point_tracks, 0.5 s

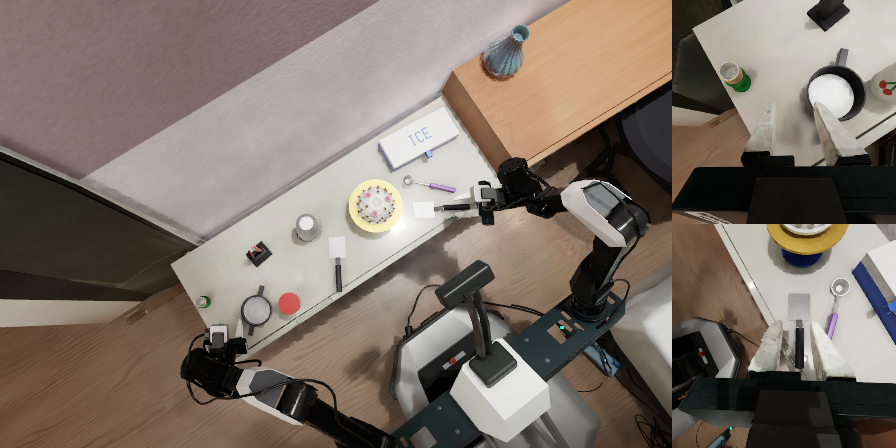R 333 -49 1324, -77 13 63, -5 -99 15, 35. L -282 270 1324, -1 -62 78, 100 -3 0, 43. Camera 1418, 0 -15 -99
0: (504.2, 198.4, 1.249)
1: (461.2, 215.8, 1.320)
2: (459.5, 195.8, 1.328)
10: (223.4, 362.6, 1.230)
11: (242.5, 324.5, 1.324)
12: (218.9, 325.2, 1.324)

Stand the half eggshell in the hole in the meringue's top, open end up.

0: (504.3, 198.3, 1.249)
1: (461.3, 215.9, 1.320)
2: (459.5, 195.6, 1.329)
10: (210.9, 353.2, 1.227)
11: (224.2, 312.5, 1.319)
12: (196.8, 319.8, 1.315)
